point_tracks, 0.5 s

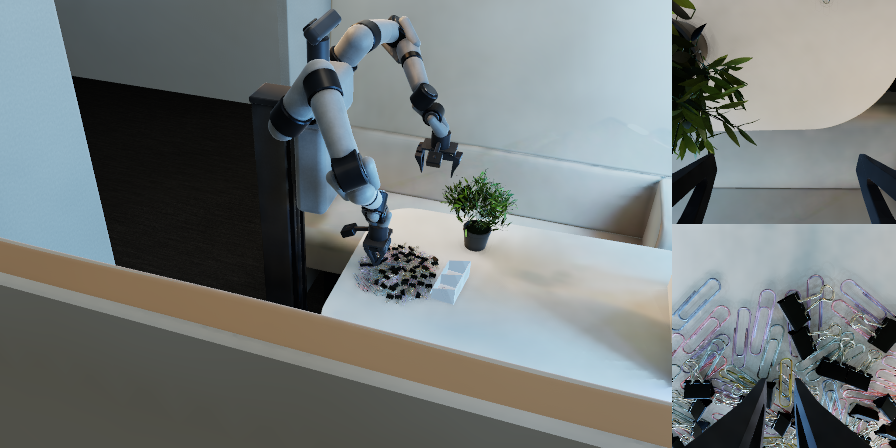R 121 110 1987, -1 83 55, 32 -52 79, 17. L 310 -163 2052, -1 81 59, -95 -19 24, 89. Base. Camera 1248, 0 -83 -56
0: (378.4, 227.4, 1.920)
1: (374.8, 264.5, 1.972)
2: (378.3, 257.4, 2.001)
10: (441.0, 136.4, 1.981)
11: (419.5, 168.0, 2.065)
12: (454.6, 174.1, 2.039)
base: (0.000, 0.000, 0.000)

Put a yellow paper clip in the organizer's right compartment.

0: (378.0, 229.6, 1.925)
1: (374.3, 266.6, 1.977)
2: (377.8, 259.3, 2.007)
10: (441.0, 136.5, 1.981)
11: (419.5, 168.0, 2.065)
12: (454.6, 174.1, 2.039)
